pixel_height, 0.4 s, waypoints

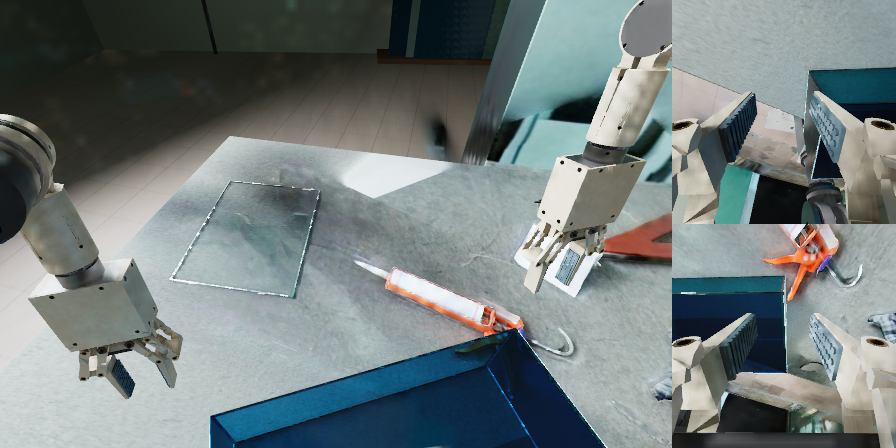R 306 375 279, 3 98 -19, 97 2 25, 45. L -245 438 161, 5 98 -20, 97 0 24, 45. Base. Head 0 44. Camera 657, 0 69 72, 100 0 0

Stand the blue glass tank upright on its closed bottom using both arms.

R549279282500500500499 L149381219500500500501 B518508504
